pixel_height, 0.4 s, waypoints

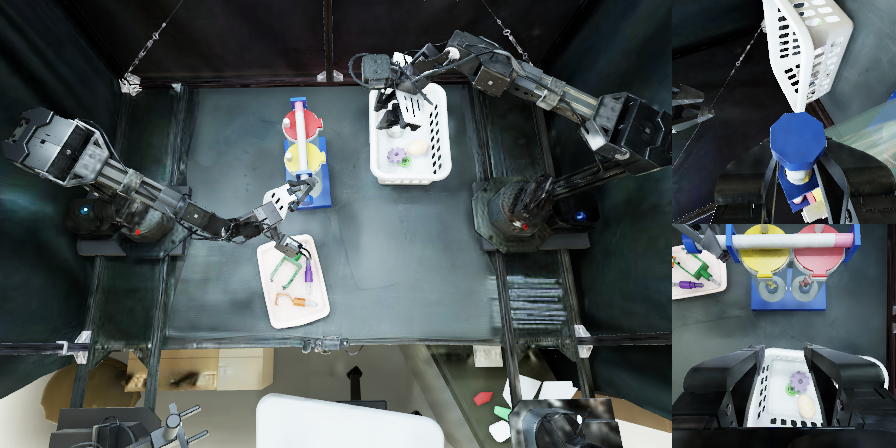R 88 731 454, -50 86 -4, -8 0 100, 34. L -56 820 342, 78 30 55, -37 93 1, 14. Camera 1021, 0 96 29, 100 0 0

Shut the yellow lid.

R379117289500500500501 L310181200500499500486
